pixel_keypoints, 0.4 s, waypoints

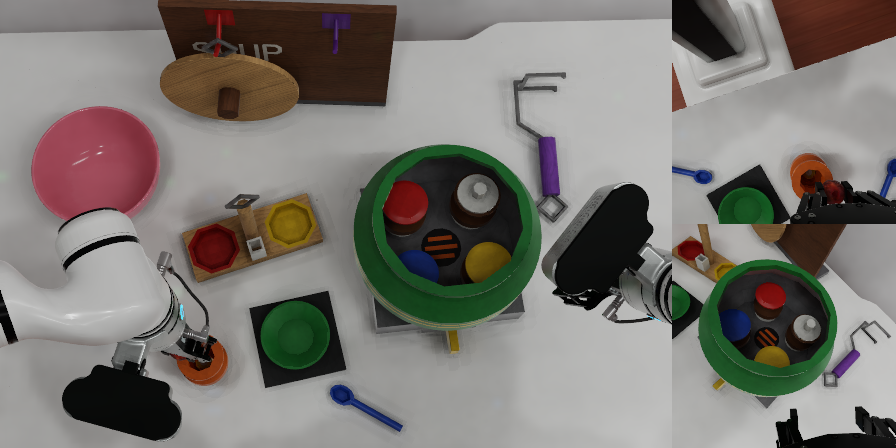R 249 34 902, -14 -10 98, 62 -79 1, 61. L -166 133 951, -1 31 95, -97 -25 7, 23. Camera 1040, 0 -31 -95

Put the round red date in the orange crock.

R801578500720599500771500500 L339652496340680496374693497
